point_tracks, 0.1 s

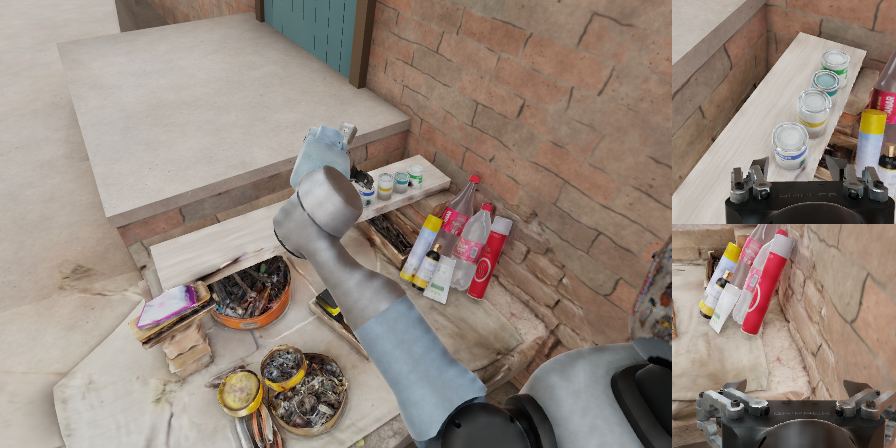R 679 282 969, -28 -11 95, 94 -22 25, 104. L 74 -118 1158, 34 19 92, 84 38 -38, 63. Camera 1099, 1 -72 -69
0: (664.8, 360.6, 0.854)
1: (592.7, 346.5, 0.953)
2: (631.4, 331.6, 0.984)
10: (348.6, 171.4, 1.047)
11: (373.5, 188.9, 1.142)
12: (349.1, 179.2, 1.174)

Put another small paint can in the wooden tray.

10: (347.0, 167.4, 1.050)
11: (372.2, 185.4, 1.144)
12: (347.6, 175.4, 1.177)
